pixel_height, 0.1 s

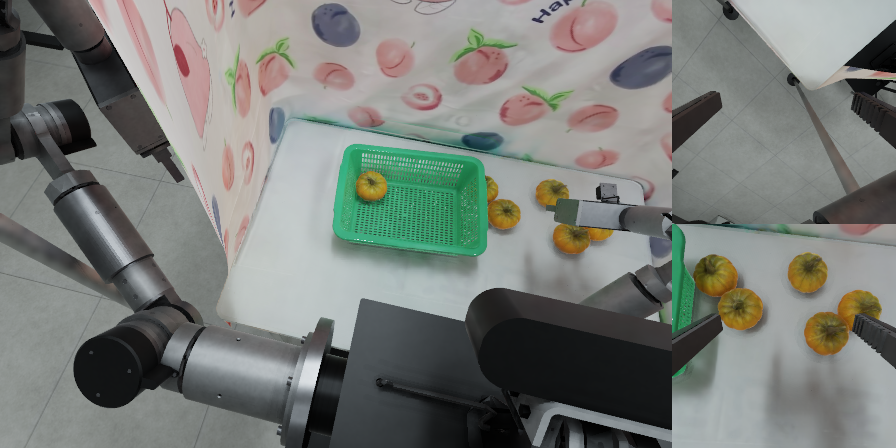R 483 693 370, 11 84 53, 99 -4 -13, 92. L -253 469 349, 4 100 0, 54 -2 -84, 92. Camera 890, 0 90 44, 100 0 0

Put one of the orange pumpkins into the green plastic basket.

R555205160490477503499 L164151421500500500500
